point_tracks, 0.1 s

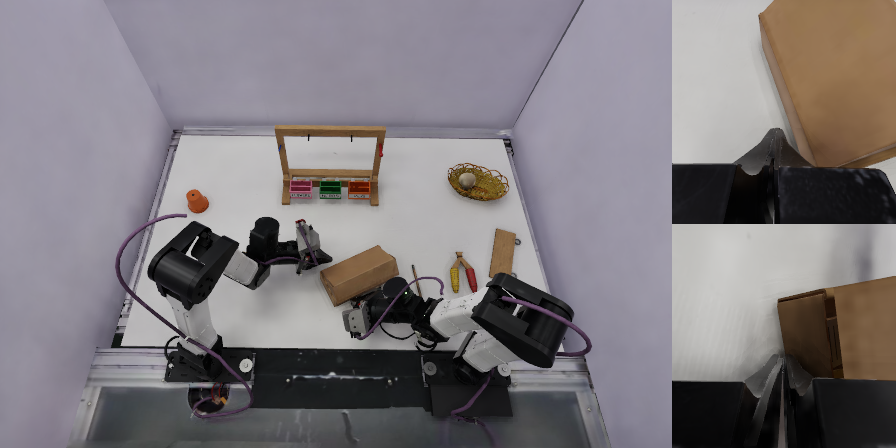R 46 205 984, -81 8 58, -18 -98 -12, 0. L -21 91 1006, 96 0 29, 15 86 -49, 0. Camera 974, 1 -50 -87
0: (395.3, 305.0, 0.914)
1: (354.5, 306.3, 0.985)
2: (353.2, 299.1, 0.982)
10: (283.1, 259.5, 0.972)
11: (328.6, 261.7, 1.001)
12: (327.6, 254.9, 1.011)

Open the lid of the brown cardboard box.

0: (393.2, 298.0, 0.896)
1: (351.2, 301.1, 0.964)
2: (349.7, 293.7, 0.962)
10: (283.1, 259.6, 0.972)
11: (328.6, 261.9, 1.001)
12: (327.6, 255.1, 1.011)
